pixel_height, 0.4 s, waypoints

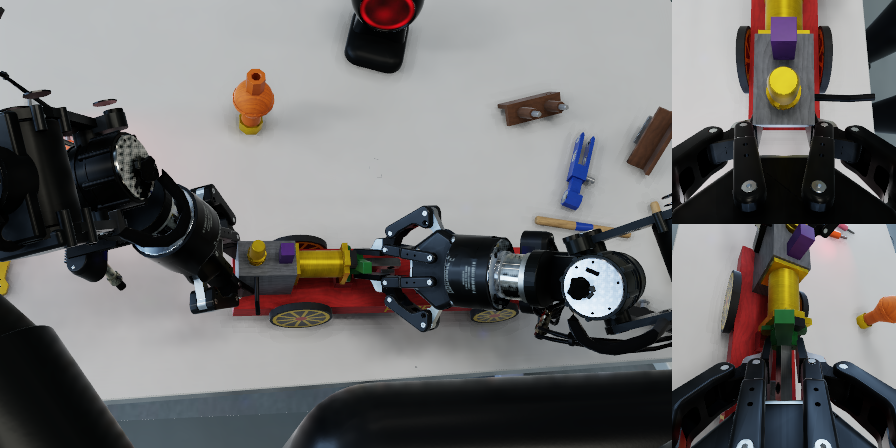R 166 792 326, -72 64 28, -6 -46 89, 23. L 28 812 315, 50 86 4, 8 0 -100, 42. Camera 883, 15 89 42, 99 -16 0

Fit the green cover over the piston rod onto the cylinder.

R367263091499499500514 L243273071500500500513
